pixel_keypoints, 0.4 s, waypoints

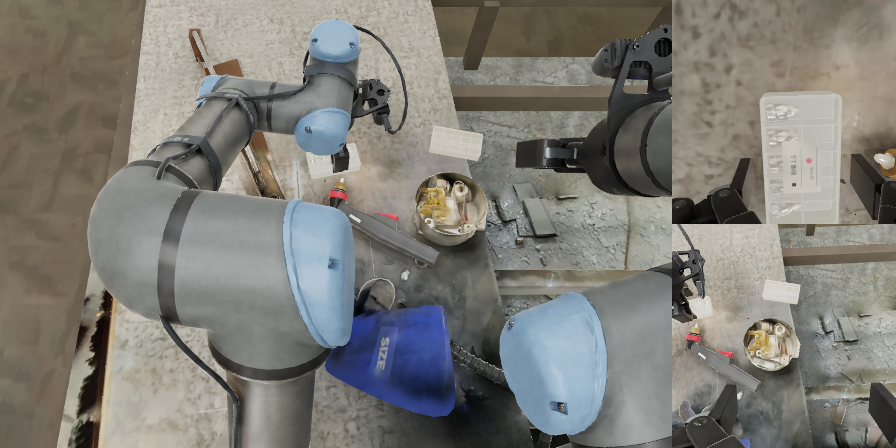R 263 -73 609, 1 -8 100, 100 3 0, 88. L -4 -139 1074, 0 43 90, 22 88 -42, 67. Camera 944, 1 -43 -90

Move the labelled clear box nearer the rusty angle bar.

L498352518503434515493377517
